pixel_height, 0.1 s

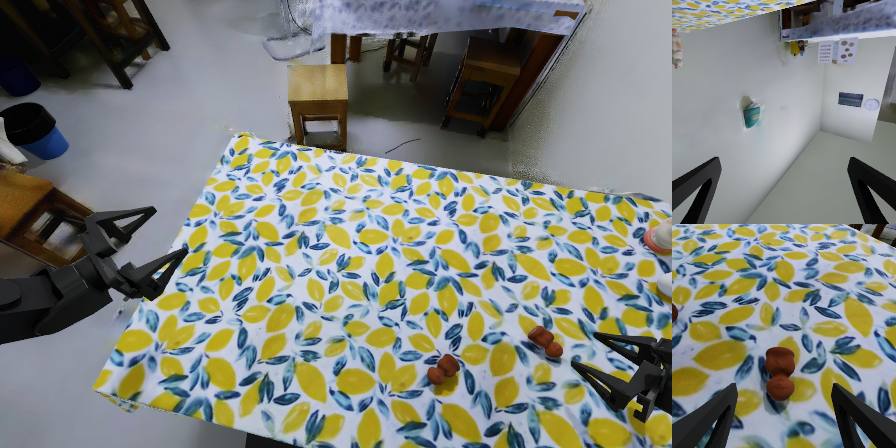R 443 561 77, -50 57 65, 79 -1 62, 73. L -274 412 233, 72 4 69, -69 -4 72, 99. Base. Camera 646, 0 86 52, 100 0 0

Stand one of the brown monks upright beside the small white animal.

R579353076500500504488 L164233234500500500501 B500500500
